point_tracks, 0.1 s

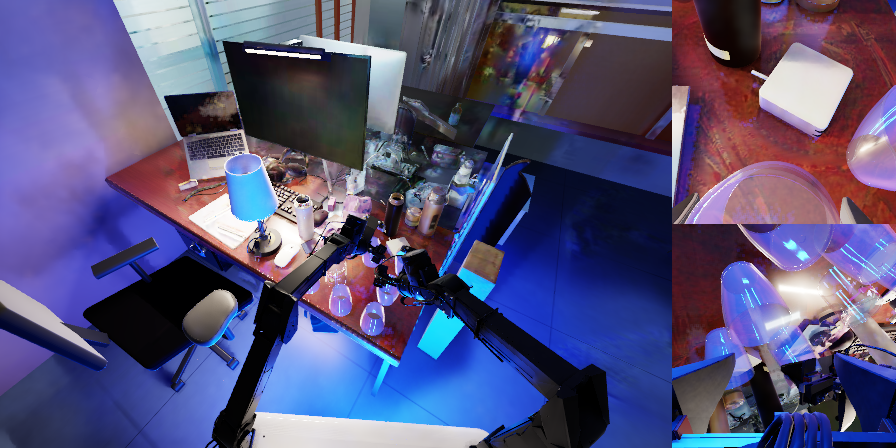R 162 168 795, -26 10 96, -92 -34 -21, 87. L 130 77 944, 57 9 82, 72 43 -54, 65. Camera 846, 0 -69 -73
0: (413.7, 286.2, 0.679)
1: (407.4, 286.7, 0.806)
2: (375.3, 276.0, 0.783)
10: (355.9, 245.4, 0.845)
11: (383.4, 252.3, 0.920)
12: (363.9, 240.6, 0.967)

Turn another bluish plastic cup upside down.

0: (410.0, 284.5, 0.683)
1: (410.5, 287.1, 0.805)
2: (375.4, 282.0, 0.793)
10: (356.8, 246.4, 0.855)
11: (379.8, 254.5, 0.938)
12: (366.2, 243.7, 0.972)
